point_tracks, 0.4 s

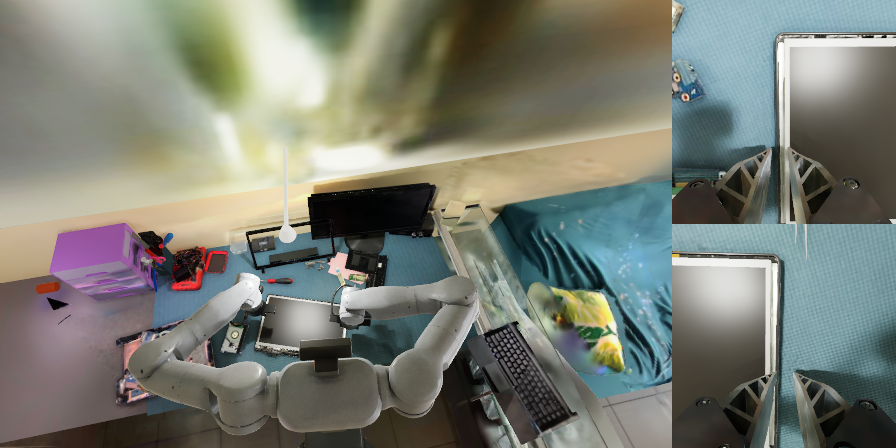R 48 379 1302, -1 52 85, 99 11 -6, 13. L -283 346 1328, 1 52 85, 99 11 -7, 13. Camera 1352, 0 -52 -85
0: (350.3, 317.4, 1.199)
1: (344.6, 326.4, 1.303)
2: (353.4, 327.5, 1.301)
10: (254.0, 305.8, 1.225)
11: (264.8, 316.9, 1.326)
12: (256.3, 315.7, 1.329)

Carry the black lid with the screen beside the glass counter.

0: (349.6, 317.8, 1.203)
1: (344.5, 327.1, 1.306)
2: (352.8, 328.1, 1.304)
10: (254.0, 305.6, 1.225)
11: (264.6, 316.6, 1.326)
12: (256.4, 315.5, 1.329)
